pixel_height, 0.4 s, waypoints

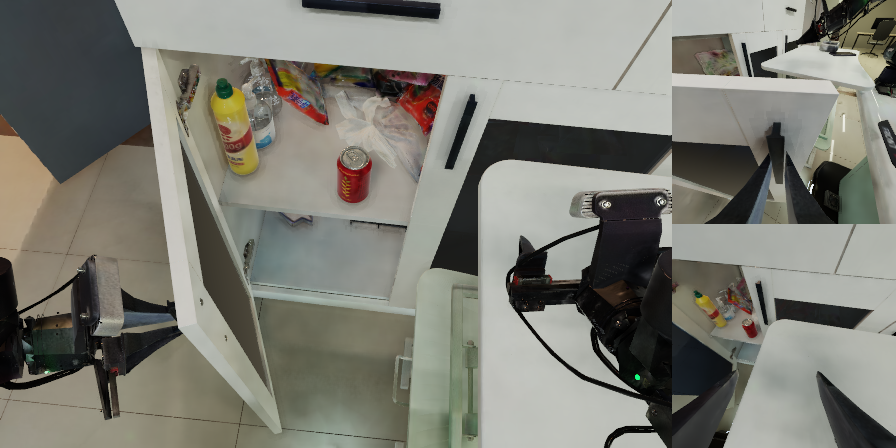R 240 471 237, -4 52 85, 100 0 5, 86. L -172 530 174, 90 34 29, 30 0 -95, 13. Camera 863, 0 87 49, 100 0 0

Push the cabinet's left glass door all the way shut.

R565245392500500500502 L204317330499491501512
